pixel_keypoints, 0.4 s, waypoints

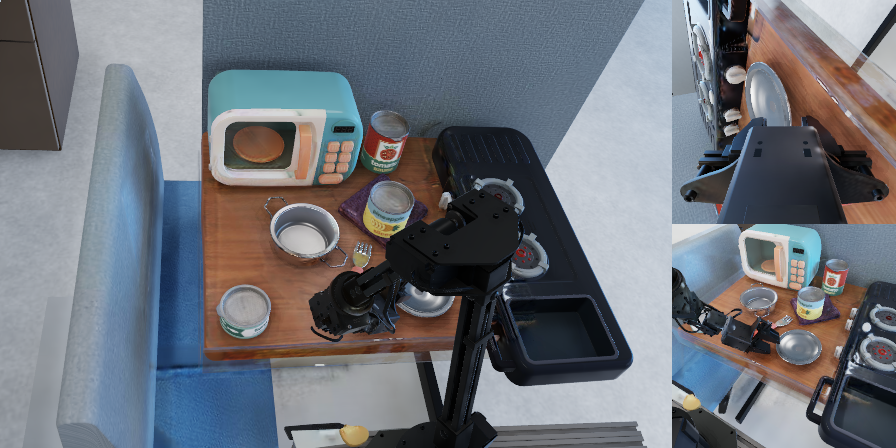R 77 105 864, 55 5 83, -58 74 34, 28. Camera 743, 17 -63 -76

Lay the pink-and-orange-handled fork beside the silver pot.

R511577474572574477543610477
